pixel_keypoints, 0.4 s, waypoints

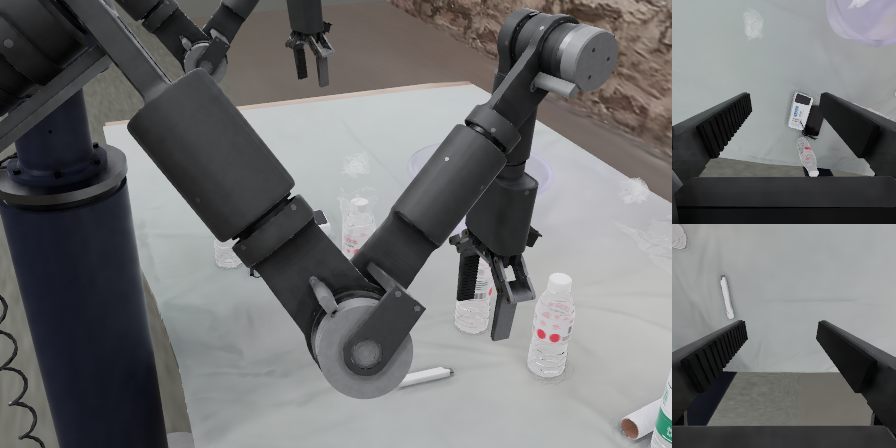R 174 112 879, -3 88 47, 34 46 -82, 74. L -48 -302 1558, 10 87 47, 57 34 -75, 74. Camera 784, 0 -88 -48

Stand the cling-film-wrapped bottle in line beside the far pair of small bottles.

L493238496505330480504316492
